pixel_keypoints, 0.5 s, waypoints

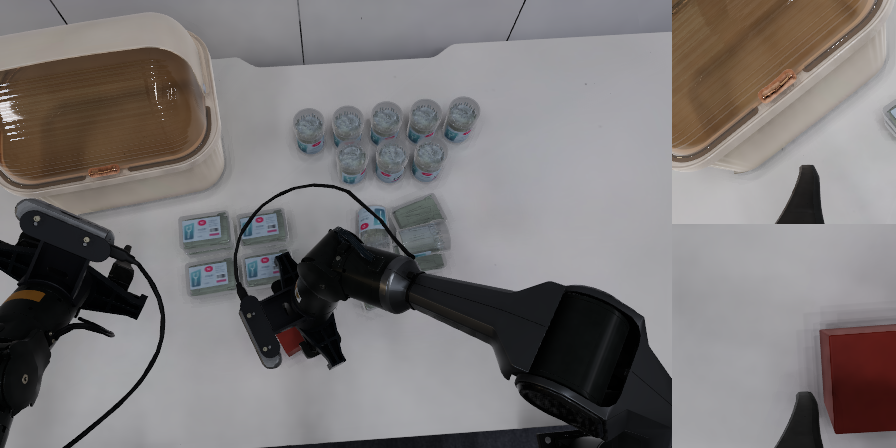R -54 147 763, -23 47 85, -47 -82 33, 64. L -283 23 616, -3 -45 89, 87 42 24, 65. Camera 845, 0 -34 -94

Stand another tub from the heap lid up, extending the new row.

R515557484489659463496584490 L213620500296553501221506499
